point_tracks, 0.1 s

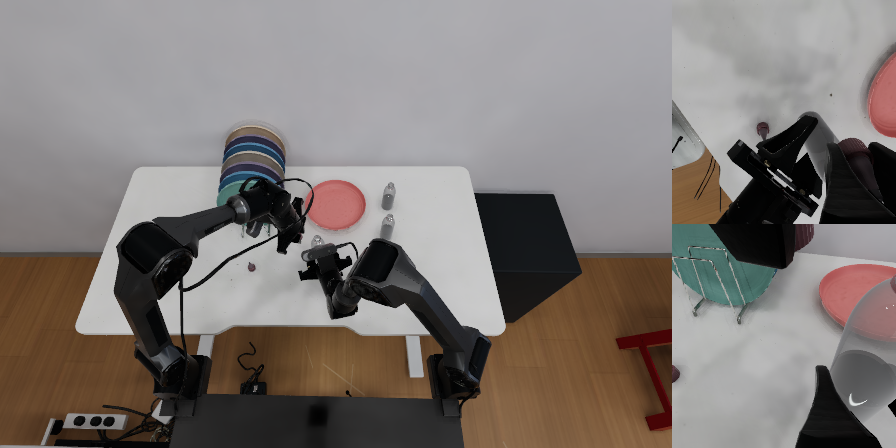R -48 83 1027, -29 -48 83, 95 -28 17, 38. L -100 30 949, 16 39 91, 26 -90 34, 21. Camera 1011, -1 -53 -85
0: (330.6, 278.9, 0.928)
1: (309.1, 256.3, 1.023)
2: (328.6, 250.3, 1.032)
10: (284.2, 216.8, 0.841)
11: (300.0, 228.4, 0.956)
12: (295.2, 242.8, 0.942)

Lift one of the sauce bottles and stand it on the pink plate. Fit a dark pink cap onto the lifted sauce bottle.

0: (328.1, 281.1, 0.918)
1: (311.5, 256.9, 1.015)
2: (318.2, 254.5, 1.019)
10: (285.4, 217.3, 0.816)
11: (301.7, 232.9, 0.927)
12: (299.2, 240.1, 0.920)
